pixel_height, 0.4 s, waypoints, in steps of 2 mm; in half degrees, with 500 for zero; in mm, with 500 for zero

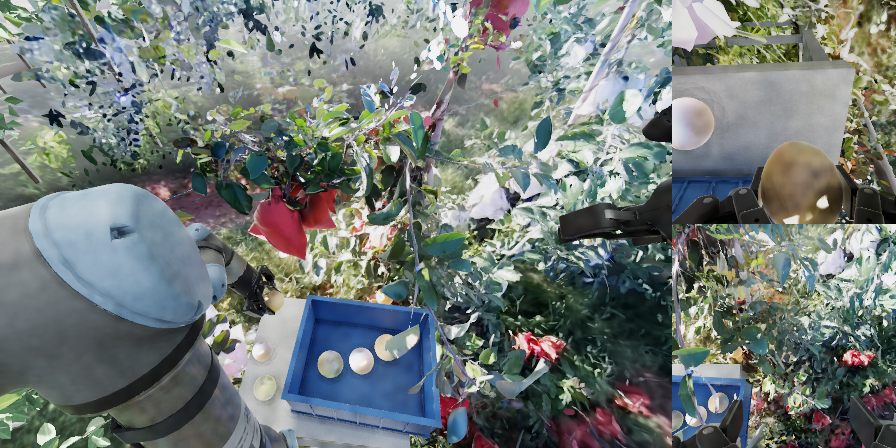R 332 310 251, 5 87 49, 99 0 -10, 88. L -222 748 404, 41 91 -4, 14 -2 99, 61. Camera 1748, -4 73 69, 100 6 0

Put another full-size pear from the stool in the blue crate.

L288327552511532501500
